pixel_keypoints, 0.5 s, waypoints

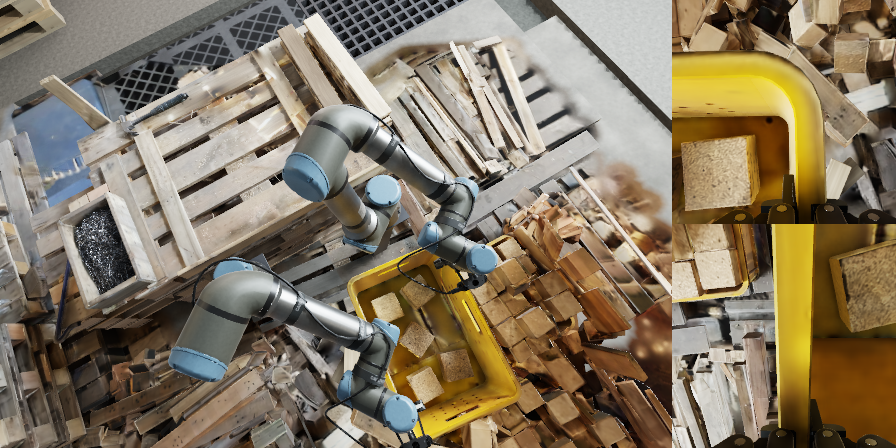R 371 114 1183, 2 10 99, -92 39 -2, 10. L 203 570 1057, 19 48 86, -92 39 -2, 10. Camera 1306, -8 -27 -96

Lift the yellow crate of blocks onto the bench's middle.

R602552337596549354590552355 L519813335522813353529810352
